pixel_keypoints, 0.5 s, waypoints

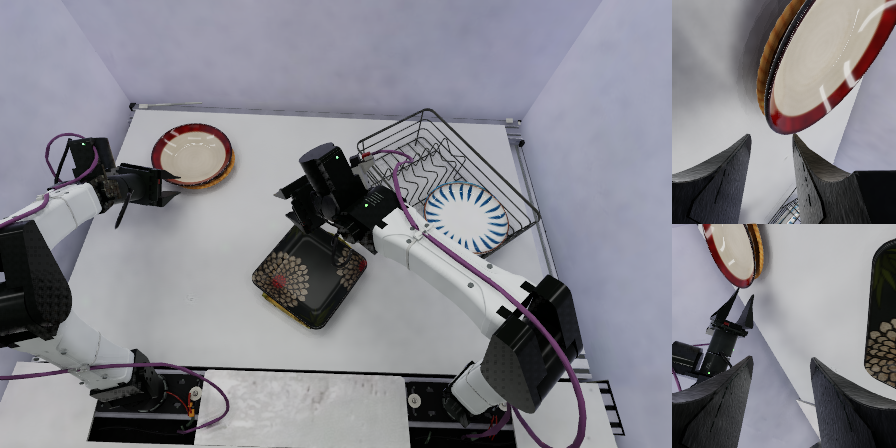R -94 -42 689, -47 -21 86, 40 82 41, 44. L -393 -94 849, 11 -21 97, 15 -96 -23, 33. Camera 789, 2 -47 -88

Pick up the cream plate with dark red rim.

R477484499443445497460490501 L316450554345427547344453545
